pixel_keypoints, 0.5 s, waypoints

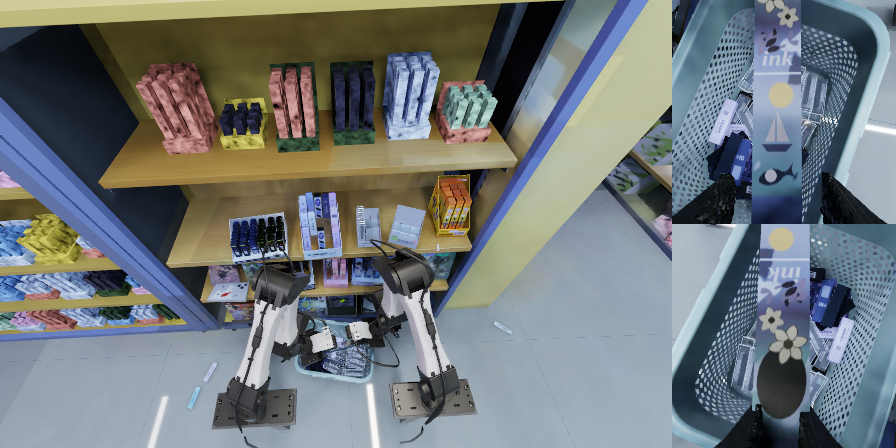R 80 417 1009, -55 61 57, -22 -76 60, 15. L -46 436 987, 54 42 73, 22 76 -61, 43. Camera 1325, -3 -63 -78

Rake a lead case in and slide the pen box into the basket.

R557657499535683502533674493 L465681500490706491485669505
